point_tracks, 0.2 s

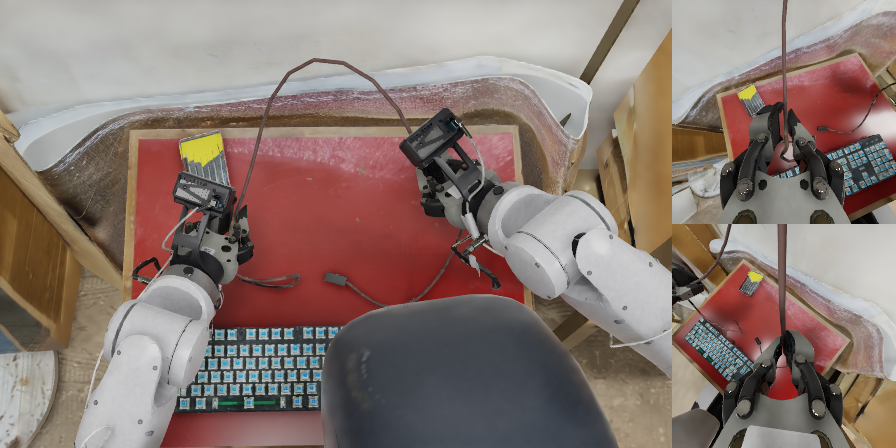R 112 -65 1063, -51 -35 79, 76 -62 22, 5. L -132 -15 1121, 27 -61 74, 95 29 -11, 4. Camera 1284, 0 -32 -95
0: (485.3, 204.3, 0.969)
1: (416.9, 178.6, 1.061)
2: (431.1, 167.0, 1.066)
10: (202.2, 271.4, 1.031)
11: (245.8, 215.7, 1.119)
12: (228.8, 210.4, 1.122)

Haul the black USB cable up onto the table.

0: (485.6, 198.3, 0.995)
1: (422.9, 175.6, 1.091)
2: (434.4, 166.6, 1.095)
10: (199.3, 274.3, 1.046)
11: (237.8, 221.6, 1.139)
12: (223.9, 217.9, 1.141)
